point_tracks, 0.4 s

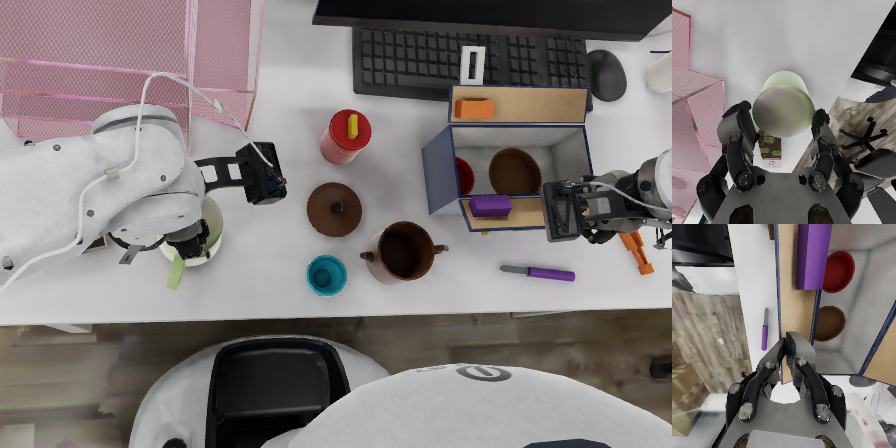R 304 -6 825, -48 22 85, -9 -98 20, 0. L -182 -3 755, -7 16 98, 28 95 -14, 76. Camera 851, 24 -21 -95
0: (635.9, 196.9, 0.723)
1: (558.3, 226.4, 0.823)
2: (555.8, 212.2, 0.827)
10: (172.3, 202.4, 0.637)
11: (200.6, 257.8, 0.749)
12: (182.1, 185.3, 0.762)

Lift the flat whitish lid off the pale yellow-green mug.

0: (646.4, 191.5, 0.687)
1: (564.1, 226.2, 0.786)
2: (561.1, 201.9, 0.793)
10: (176.2, 191.4, 0.603)
11: (201.2, 234.4, 0.718)
12: (189.1, 191.9, 0.725)
